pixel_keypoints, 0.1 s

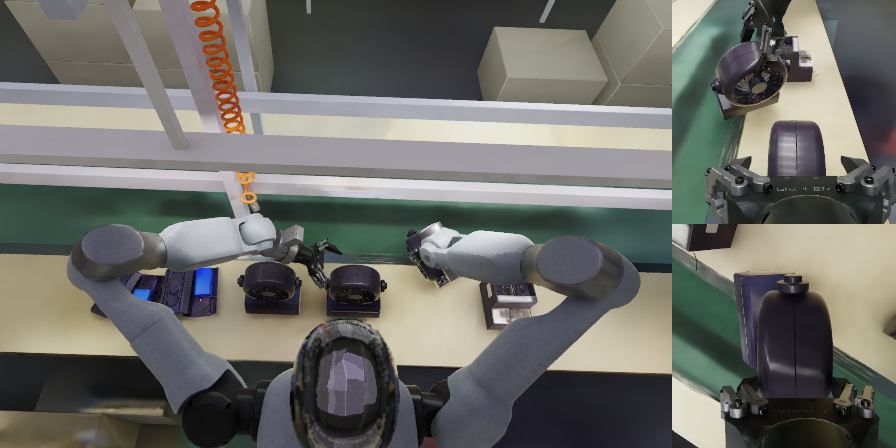R 273 75 1254, 7 7 100, -86 51 2, 79. L 18 133 1182, 75 35 56, -2 86 -52, 101. Camera 1341, 2 -51 -86

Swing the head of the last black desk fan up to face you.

R595550495596536496582555496 L474550500506600498506539502
